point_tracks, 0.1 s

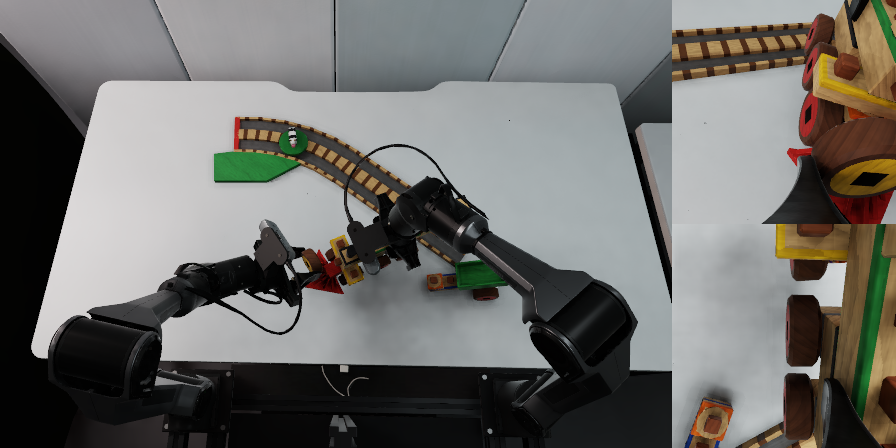R 97 34 861, -15 29 95, -40 -89 21, 31. L -55 77 858, 73 -13 67, 54 71 -46, 51. Camera 954, 0 -37 -93
0: (404.5, 223.6, 0.748)
1: (391.9, 253.5, 0.856)
2: (380.6, 229.5, 0.867)
10: (253.8, 276.9, 0.778)
11: (316.9, 278.2, 0.842)
12: (298.1, 250.5, 0.874)

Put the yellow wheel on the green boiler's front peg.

0: (404.0, 223.2, 0.750)
1: (390.6, 250.2, 0.859)
2: (382.7, 234.0, 0.867)
10: (262.2, 279.5, 0.767)
11: (326.0, 281.9, 0.824)
12: (314.2, 257.3, 0.850)
